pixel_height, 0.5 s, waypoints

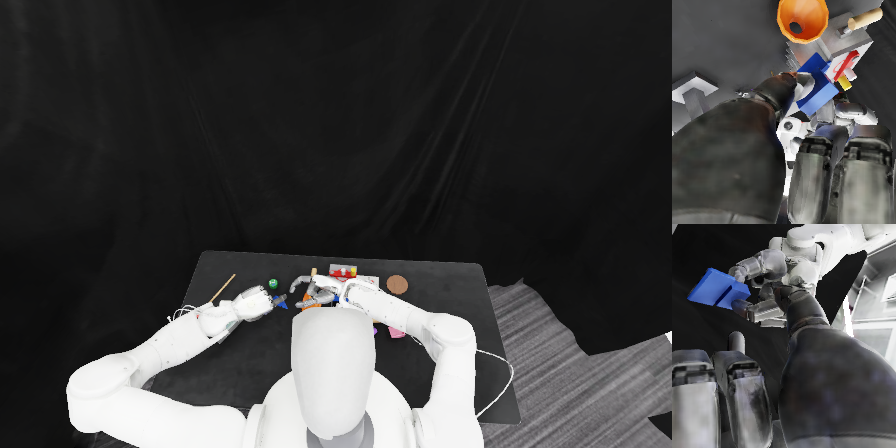R -127 1017 529, -89 12 -44, 42 -16 -89, 48, tips -38 -65 203, -37 -123 202, -19 -75 100, -1 -79 94, 18 -86 82. L -190 1035 525, 42 75 51, 62 -65 45, 10, tips -39 85 193, -40 106 194, -27 76 99, -7 78 93, 13 87 85. Camera 1209, 0 77 64, 100 0 0

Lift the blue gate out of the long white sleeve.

R297298193500500500503t500499500i500501500 L287303189505508489490t500499500i500500500
